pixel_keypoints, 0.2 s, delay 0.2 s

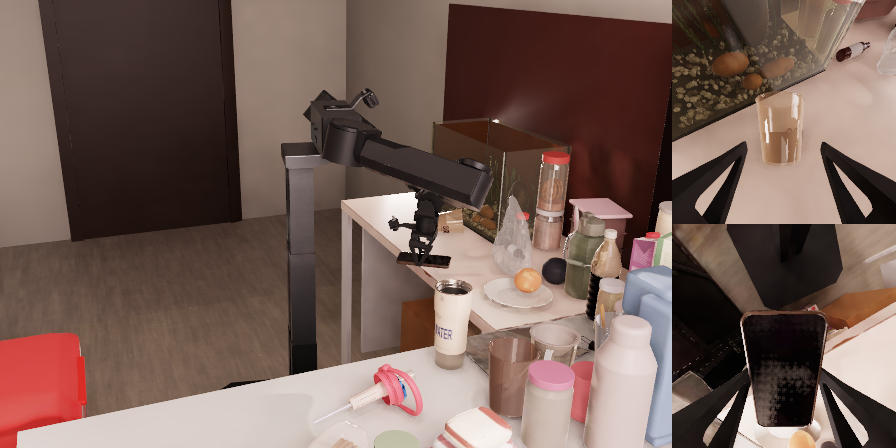R 248 97 2050, -8 93 37, 26 -34 90, 75. L 367 -66 2507, 69 71 14, -15 33 -93, 85. Base. Camera 896, 0 -94 -34

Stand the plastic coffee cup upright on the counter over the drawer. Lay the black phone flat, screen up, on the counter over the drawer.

R589493500582559502586542498 L586436498603484498602469504
